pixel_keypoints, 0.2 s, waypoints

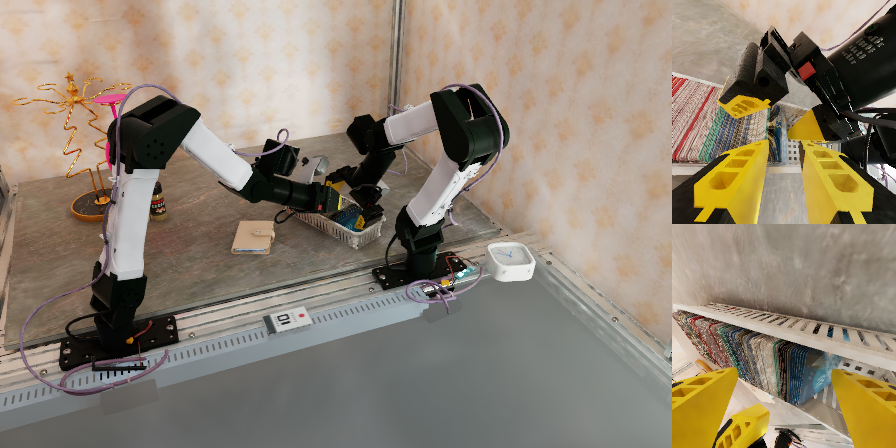R 23 -35 1262, -43 65 63, 63 72 -30, 93. L -8 -46 1217, 76 16 63, 64 0 -77, 31. Camera 694, 0 -85 -53

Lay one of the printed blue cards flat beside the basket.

R533427500495454501525504501 L453459501502472504490473500
